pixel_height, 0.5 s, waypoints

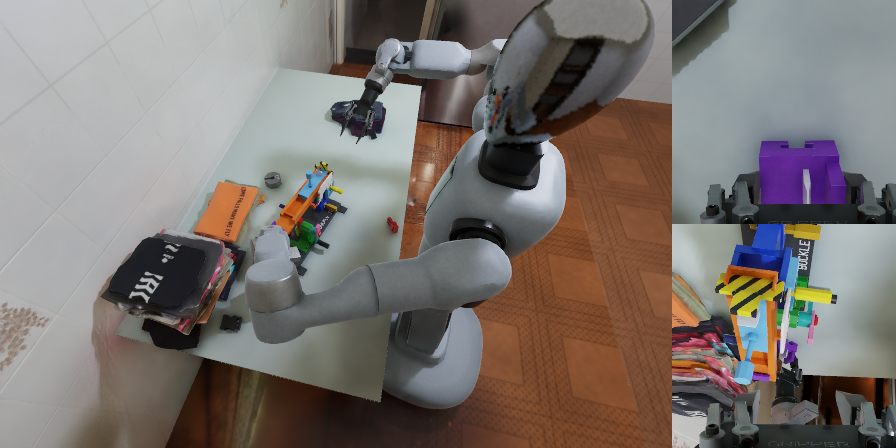R 46 708 845, -44 59 -68, 88 15 -45, 58. L -244 1021 406, -23 97 -10, 40 0 -92, 58. Camera 1041, 0 82 57, 100 0 0

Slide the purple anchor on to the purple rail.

R349137334500500500501 L263292049500500500459
